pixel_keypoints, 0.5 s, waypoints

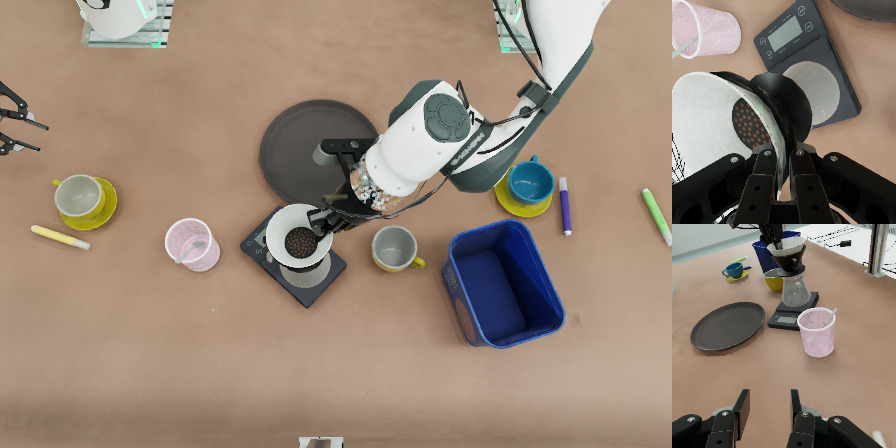R -541 -157 905, 83 33 45, -33 94 -9, 38. L -25 18 891, -47 42 78, 83 -10 55, 7. Camera 1038, 0 -32 -95

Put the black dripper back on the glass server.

R135329501210347501197395500 L518475515490518511481520516
